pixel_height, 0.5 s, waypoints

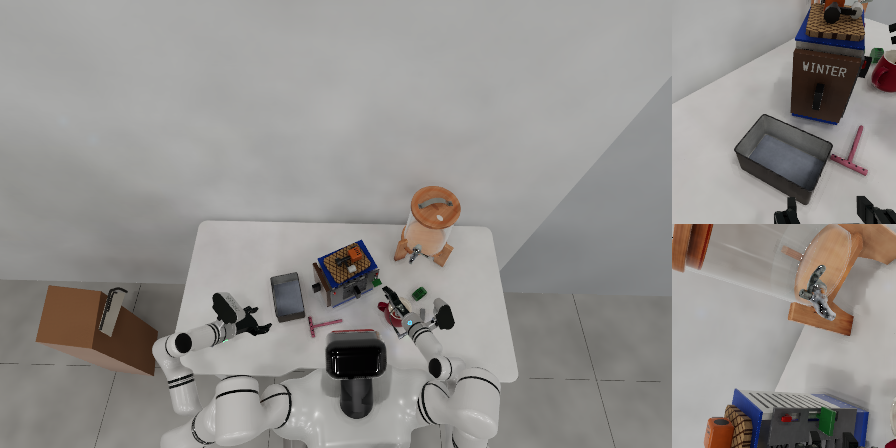R 165 1235 454, -35 51 78, 35 85 -40, 24. L -234 1236 373, 48 76 43, 68 0 -74, 62. Camera 1396, 0 87 50, 100 0 0

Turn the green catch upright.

R385295143501505508499 L261319160500500500500
